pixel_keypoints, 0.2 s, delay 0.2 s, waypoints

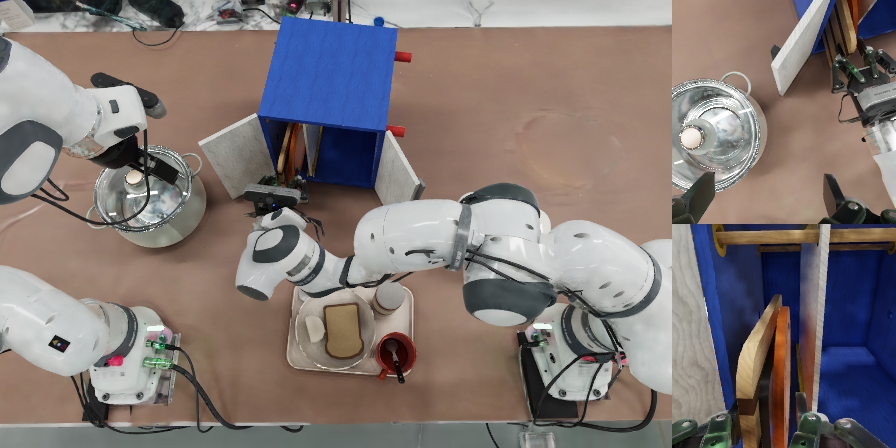R -120 -132 1016, 14 -78 61, 99 13 -7, 41. L -340 -97 746, 7 19 98, 91 38 -14, 85. Camera 1036, 0 -35 -94

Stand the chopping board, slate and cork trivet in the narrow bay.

R441480518442426515462429517 L281386500344438500296408500
